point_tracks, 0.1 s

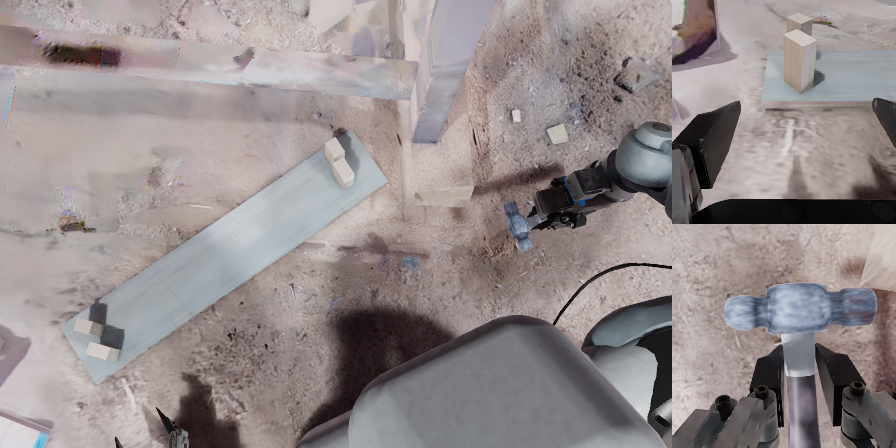R 364 -4 1355, -35 32 88, -30 -93 22, 22. L -344 348 1277, -55 -65 53, 81 -58 13, 83. Camera 1455, 0 -22 -97
0: (575.3, 199.0, 1.249)
1: (537.7, 232.1, 1.350)
2: (529.7, 211.1, 1.359)
10: (167.4, 482.4, 1.213)
11: (162.6, 406.8, 1.284)
12: (112.7, 443.2, 1.270)

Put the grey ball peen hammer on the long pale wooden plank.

0: (558.5, 213.4, 1.209)
1: (518.5, 240.9, 1.312)
2: (514.5, 230.5, 1.316)
10: (167.3, 482.4, 1.213)
11: (162.4, 406.8, 1.284)
12: (112.6, 443.2, 1.270)
